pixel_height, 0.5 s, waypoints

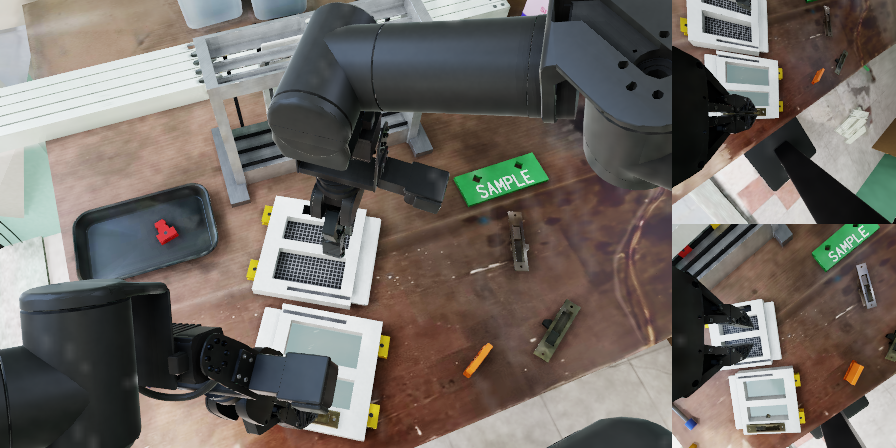R 5 707 326, 1 100 -4, -31 -4 -95, 32. L -38 697 93, 44 89 -9, -19 0 -98, 5. Camera 783, 0 89 45, 100 0 0

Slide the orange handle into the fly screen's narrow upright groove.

R382270075480566494499 L306409086500500500499
